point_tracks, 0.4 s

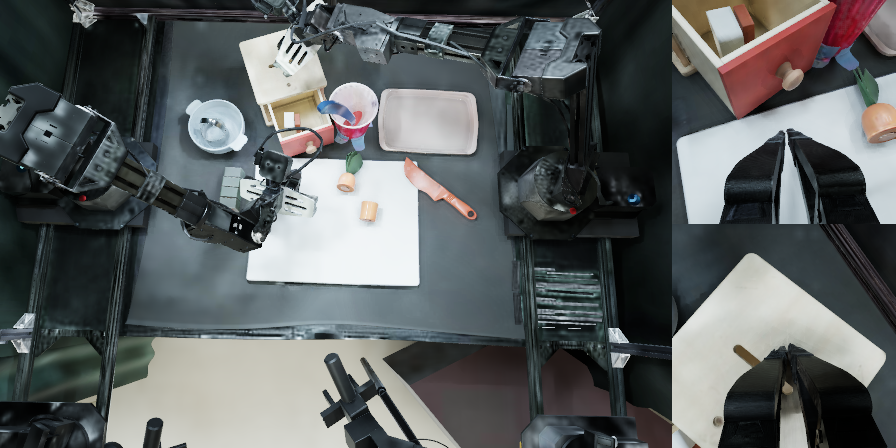R -108 -358 856, -55 -17 82, 52 -84 18, 0. L -83 -106 871, 31 -61 73, 94 30 -16, 0. Camera 888, 0 -21 -98
0: (312.7, 37.7, 0.757)
1: (280.8, 53.1, 0.854)
2: (286.0, 45.7, 0.857)
10: (271.7, 206.7, 0.784)
11: (300.6, 174.7, 0.870)
12: (291.7, 172.1, 0.873)

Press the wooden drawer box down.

0: (313.8, 38.0, 0.765)
1: (281.7, 52.8, 0.861)
2: (287.0, 45.5, 0.864)
10: (281.8, 206.7, 0.788)
11: (304.2, 171.5, 0.873)
12: (295.0, 169.3, 0.875)
